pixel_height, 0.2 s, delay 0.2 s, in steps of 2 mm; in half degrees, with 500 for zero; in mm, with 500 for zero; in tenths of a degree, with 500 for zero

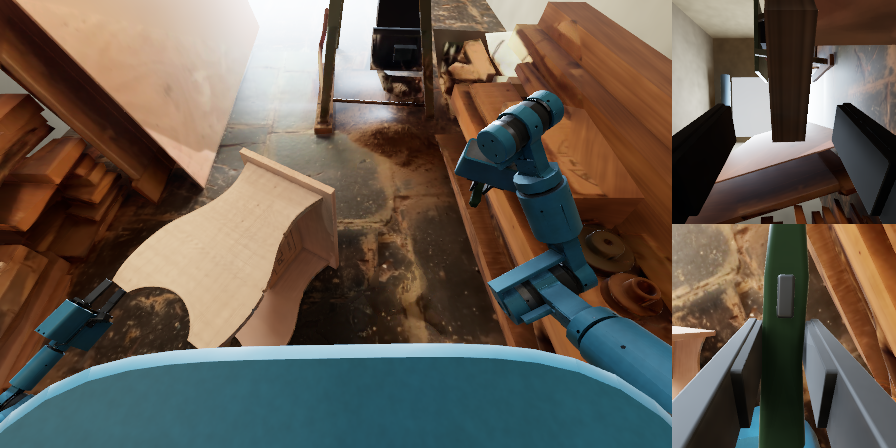R 347 519 490, 16 92 36, 90 1 -43, 21. L -631 763 332, 41 0 91, 0 100 0, 54. Base. Camera 1263, 0 81 59, 100 1 0

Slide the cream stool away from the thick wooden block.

R480187372500500500479 L087289282499498499499 B500500501
